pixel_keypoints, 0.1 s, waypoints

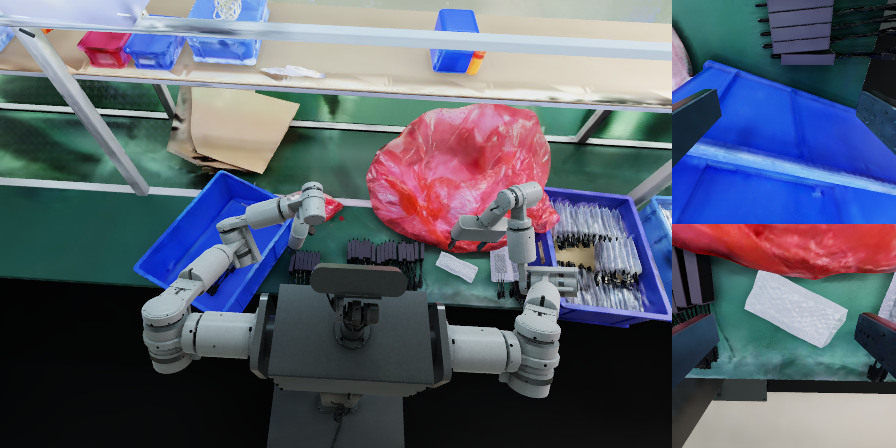R 458 80 1267, -4 46 89, 100 6 1, 94. L -146 54 1246, -26 47 85, -13 85 -51, 94. Camera 1275, 2 -51 -86

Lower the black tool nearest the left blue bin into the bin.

R641511500612532500644535500 L471529552456569545462526543
